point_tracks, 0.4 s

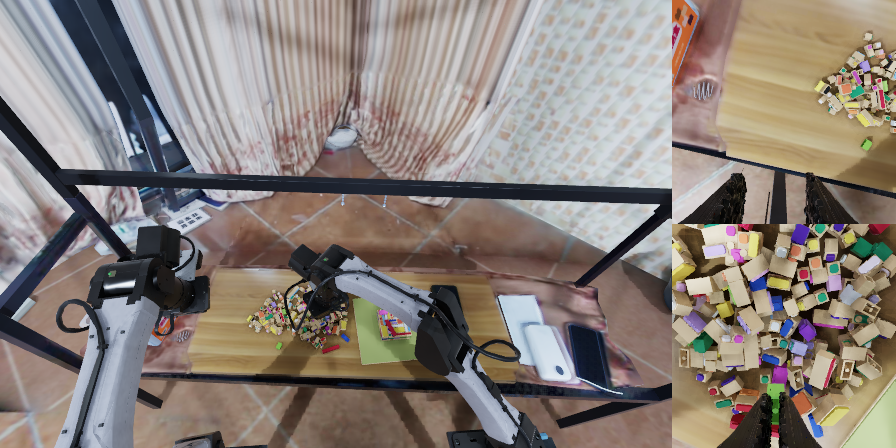R -32 237 811, -9 62 78, 87 -34 36, 7. L -300 168 643, -7 36 93, 98 -13 12, 31. Camera 843, 1 -67 -74
0: (327.0, 291.5, 0.718)
1: (319.8, 313.2, 0.806)
2: (328.4, 308.8, 0.816)
10: (172.5, 293.8, 0.532)
11: (209.2, 299.8, 0.647)
12: (184.6, 303.6, 0.640)

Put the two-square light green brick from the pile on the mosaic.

0: (356.8, 286.2, 0.696)
1: (348.0, 309.3, 0.785)
2: (355.4, 305.9, 0.792)
10: (172.6, 293.8, 0.532)
11: (209.0, 299.8, 0.647)
12: (184.8, 303.5, 0.640)
